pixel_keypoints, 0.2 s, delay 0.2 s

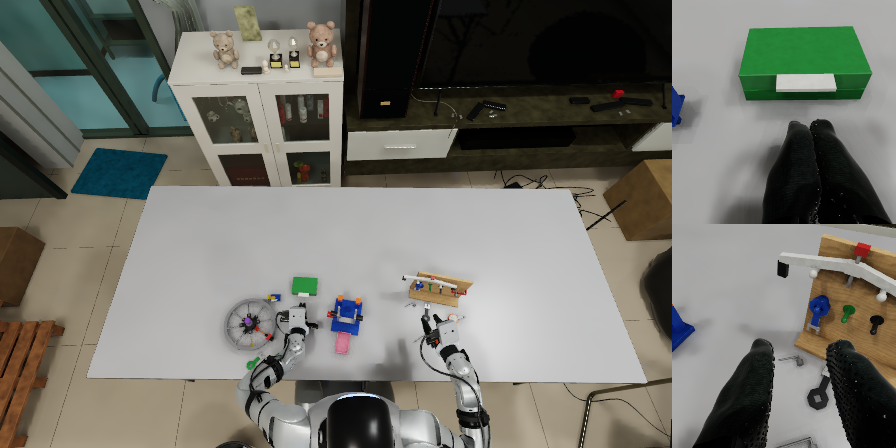R 277 282 1000, -26 -58 77, 96 -26 13, 28. L -116 278 1161, 5 -62 78, 100 5 -2, 0. Camera 1169, 0 -49 -87

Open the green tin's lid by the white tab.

R614696500585647499602638501 L463657515470613514465613514
